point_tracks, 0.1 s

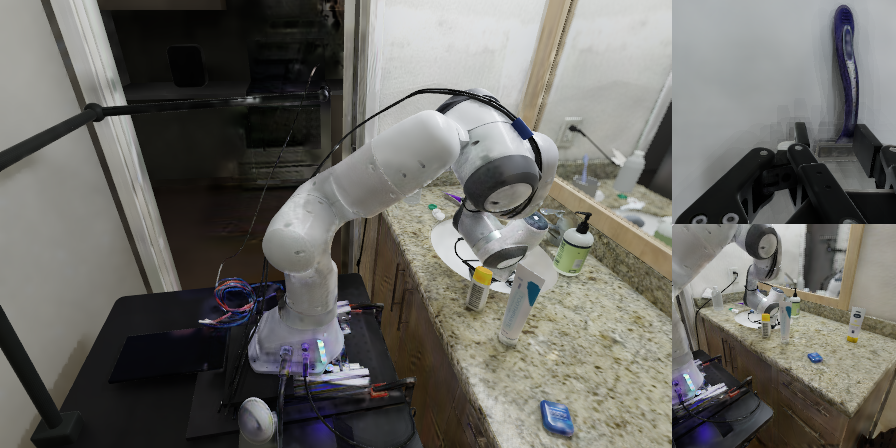R 462 189 1127, -5 59 81, 99 -5 10, 39. Camera 625, 0 -86 -52
0: (497.4, 264.9, 1.030)
1: (472.6, 284.1, 1.124)
2: (490.3, 283.0, 1.130)

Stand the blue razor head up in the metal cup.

0: (500.0, 263.9, 1.045)
1: (475.2, 282.6, 1.139)
2: (492.2, 281.1, 1.146)
